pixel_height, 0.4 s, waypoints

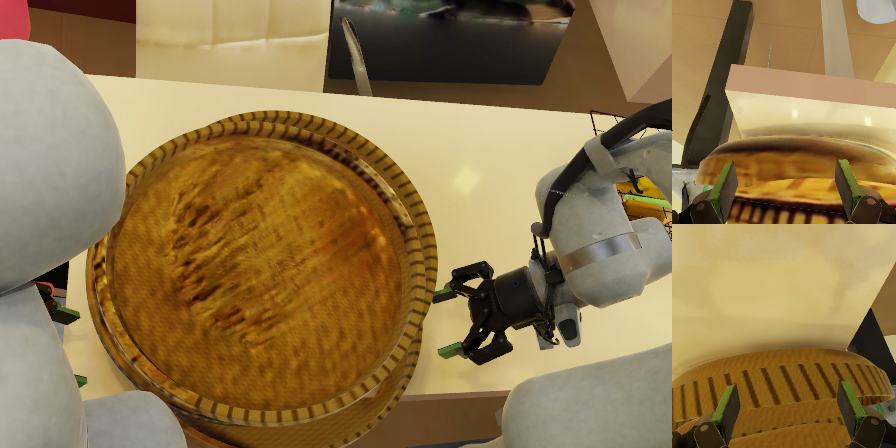R 386 882 426, -65 76 -10, 5 -9 -99, 88. L -117 883 336, 65 75 12, -27 8 96, 87. Camera 942, 21 81 54, 97 -25 0

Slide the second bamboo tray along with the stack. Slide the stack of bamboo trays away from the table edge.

R423332032491509506500 L097354029494491494500
